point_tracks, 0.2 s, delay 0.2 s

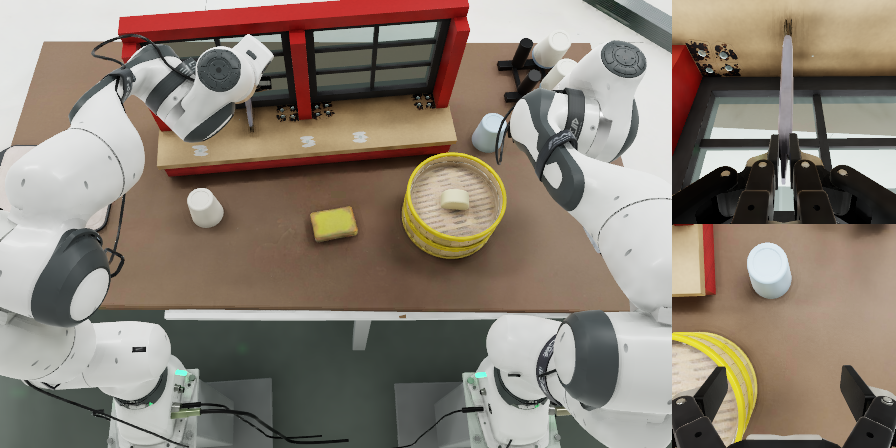R 425 -186 1108, -1 16 99, 100 -6 2, 88. L -205 -307 1171, -5 -17 98, -100 9 -4, 11. Camera 1135, -1 -42 -91
0: (559.1, 116.9, 0.989)
1: (509.6, 138.7, 1.106)
2: (559.2, 135.7, 1.109)
10: (237.9, 83.4, 1.053)
11: (238.5, 89.1, 1.171)
12: (252.0, 88.0, 1.172)

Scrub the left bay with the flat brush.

0: (559.2, 116.8, 0.989)
1: (509.6, 138.6, 1.106)
2: (559.3, 135.6, 1.109)
10: (205.4, 90.9, 1.059)
11: (211.9, 97.2, 1.177)
12: (220.7, 96.5, 1.178)
